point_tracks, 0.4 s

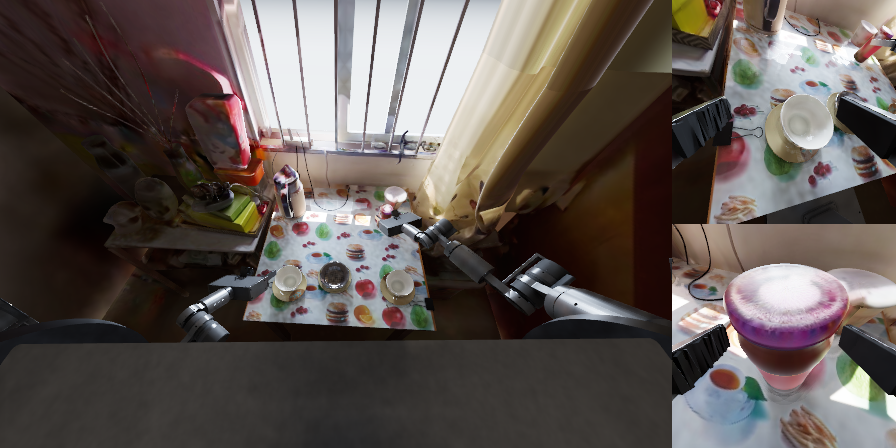R 248 -44 1122, -29 -36 88, 94 -27 20, 96. L -279 184 860, 32 -17 93, 94 -4 -33, 95. Base. Camera 976, 0 -59 -81
0: (399.7, 223.9, 1.016)
1: (375.8, 218.1, 1.110)
2: (396.9, 212.0, 1.134)
10: (239.1, 286.6, 0.748)
11: (274.9, 273.5, 0.841)
12: (249.2, 272.5, 0.878)
base: (0.000, 0.000, 0.000)

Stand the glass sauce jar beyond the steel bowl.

0: (399.2, 223.7, 1.024)
1: (375.5, 218.0, 1.118)
2: (396.6, 211.9, 1.142)
10: (239.1, 286.6, 0.748)
11: (275.0, 273.5, 0.841)
12: (249.1, 272.6, 0.879)
